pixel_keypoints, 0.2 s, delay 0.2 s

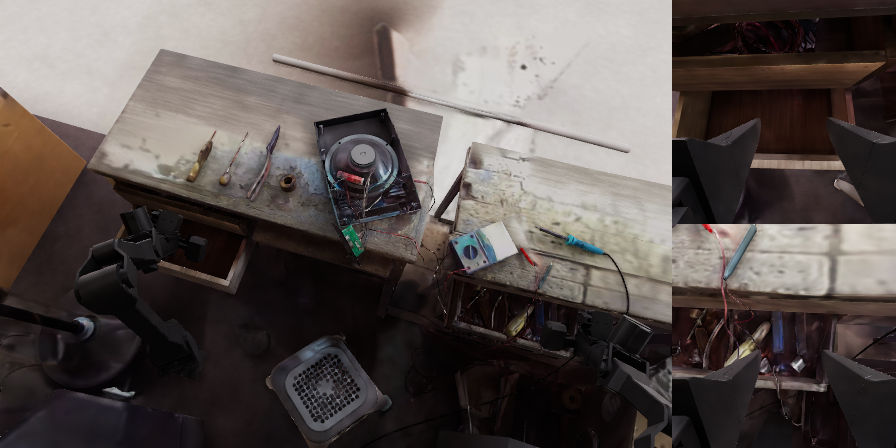R 562 252 1059, 4 -20 98, 98 18 -1, 56. L -415 34 1187, 10 -17 98, 96 27 -5, 61. Camera 1062, 0 -41 -91

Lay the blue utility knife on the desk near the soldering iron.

R739699567702655554725660559 L326533500363526500333513500
